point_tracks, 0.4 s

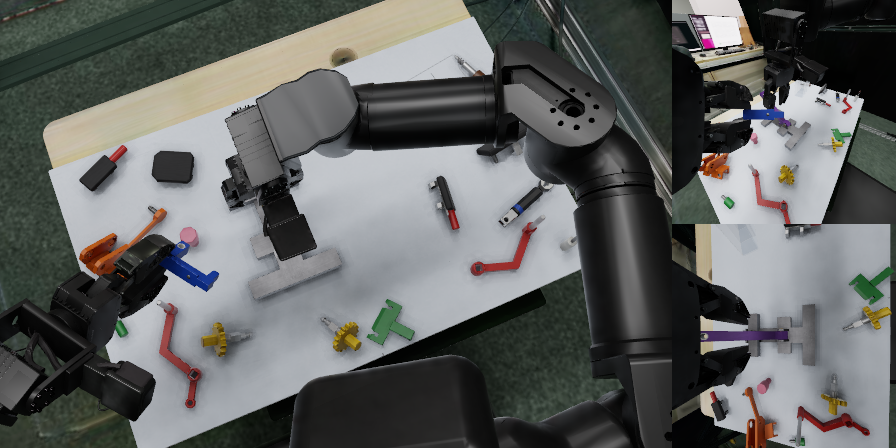R -109 -52 999, -8 14 99, -92 37 -12, 41. L -226 47 849, 42 -41 81, -32 77 56, 20. Camera 1046, 1 -28 -96
0: (261.4, 172.6, 0.881)
1: (282.7, 182.3, 1.003)
2: (245.2, 196.8, 0.995)
10: (94.7, 307.8, 0.753)
11: (159.1, 271.4, 0.860)
12: (164.3, 248.7, 0.838)

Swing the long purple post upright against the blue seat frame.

0: (261.6, 175.9, 0.901)
1: (280.3, 185.8, 1.023)
2: (247.8, 198.4, 1.016)
10: (94.8, 307.8, 0.753)
11: (160.3, 265.9, 0.855)
12: (162.9, 254.5, 0.844)
